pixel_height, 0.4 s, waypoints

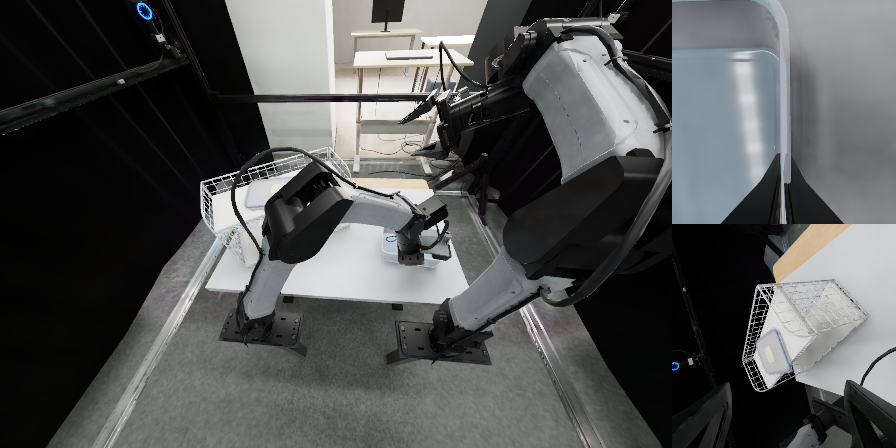R 168 215 436, -73 56 40, 49 83 -27, 78. L 224 534 289, 37 93 1, -17 8 -98, 3. Camera 570, -2 77 63, 100 3 0

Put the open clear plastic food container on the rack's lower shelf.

R413136360501501503501 L413259036500500500497
